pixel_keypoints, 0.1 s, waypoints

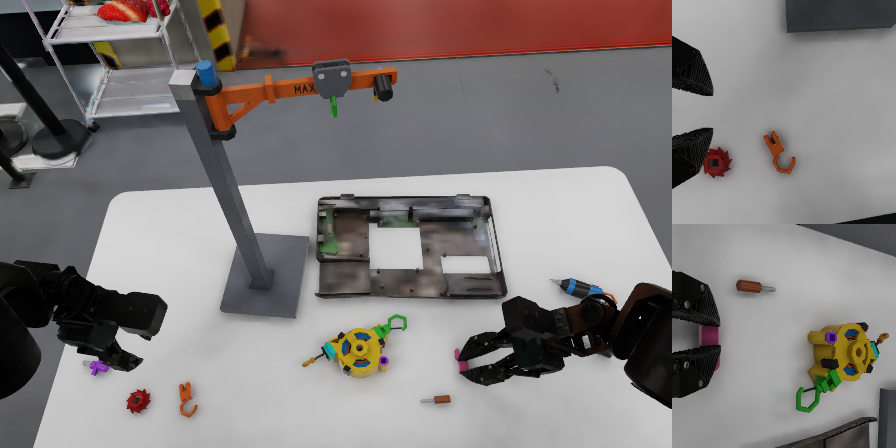R 228 249 818, -60 44 67, 3 -82 56, 18. L -325 207 778, 13 52 84, -16 85 -50, 31. Camera 845, -5 -56 -82

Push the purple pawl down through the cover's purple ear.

R689684500630719506628703494 L265650525283709521294670520
